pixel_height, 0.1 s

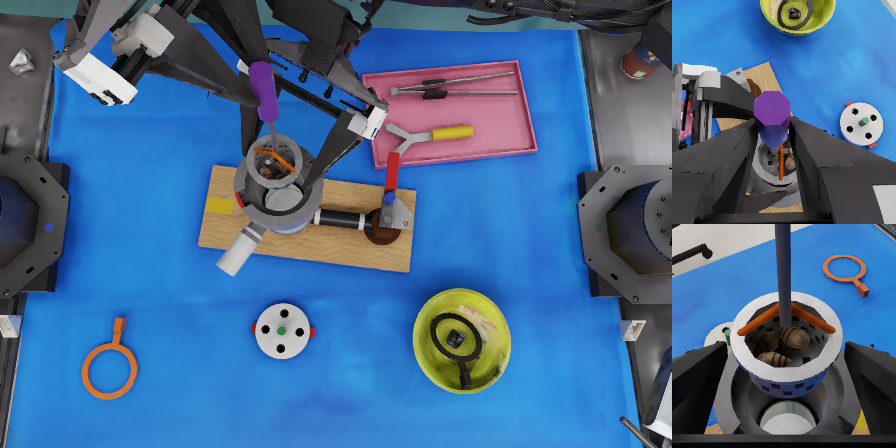R -43 446 163, -46 38 -81, -87 1 50, 66. L -50 300 168, 62 69 -37, -49 -3 -87, 16. Camera 668, 3 98 21, 100 -3 0

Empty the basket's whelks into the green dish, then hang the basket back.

R281159222500500500461 L253083368500500500484
